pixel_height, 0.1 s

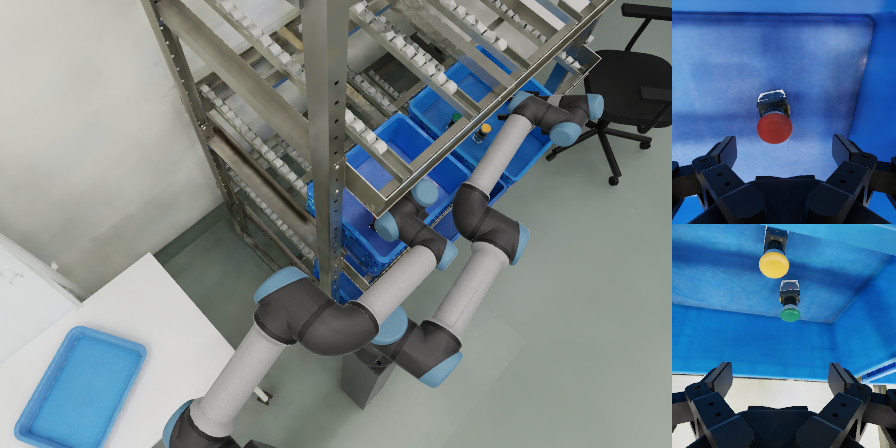R 583 1219 1096, -69 54 47, -55 3 -84, 85. L 149 1322 722, -32 92 23, -68 -5 -73, 85. Camera 1476, 0 88 47, 100 0 0

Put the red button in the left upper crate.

R505108257500500500501 L384215193510512512501
